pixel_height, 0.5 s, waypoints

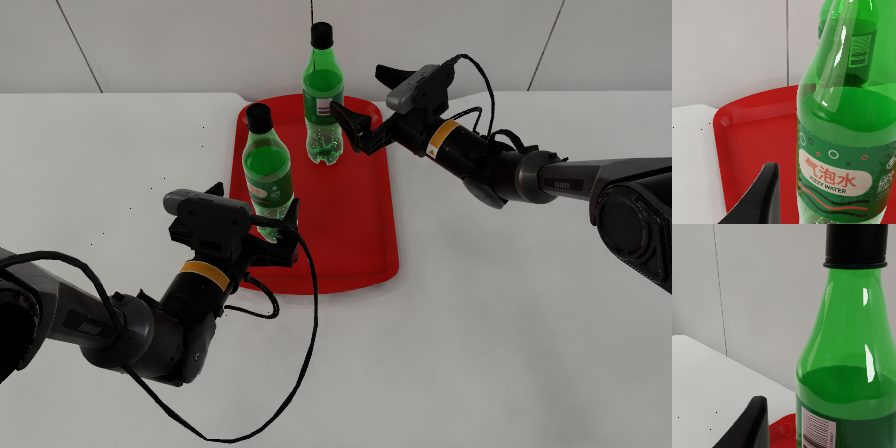R 34 483 543, -73 -2 68, 68 0 73, 91. L -98 502 370, 25 20 95, 97 0 -25, 92. Camera 665, 0 83 56, 100 0 0

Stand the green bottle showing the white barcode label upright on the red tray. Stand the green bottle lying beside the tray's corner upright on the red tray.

R361090185501500501501 L253201165501499501501
